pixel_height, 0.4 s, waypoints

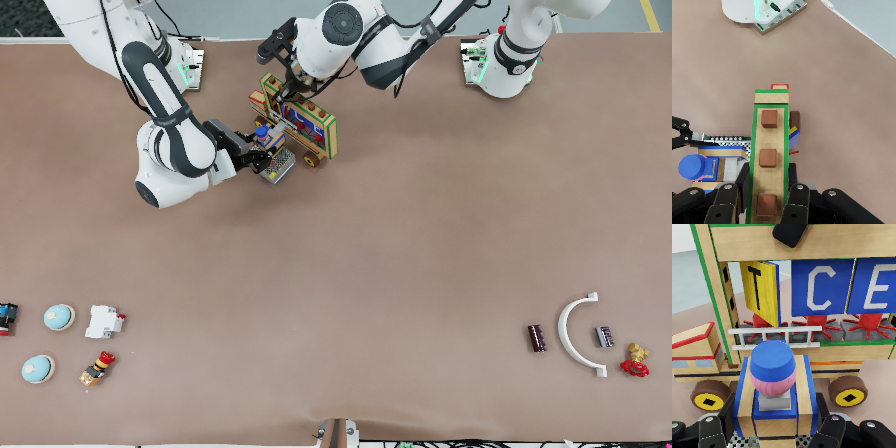R -210 931 581, 57 49 66, 76 -1 -65, 64. L -135 812 648, -39 87 31, 63 1 78, 32. Camera 1038, -2 94 35, 100 2 0

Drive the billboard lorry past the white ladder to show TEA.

R264144105499502502459 L288094224501500500468
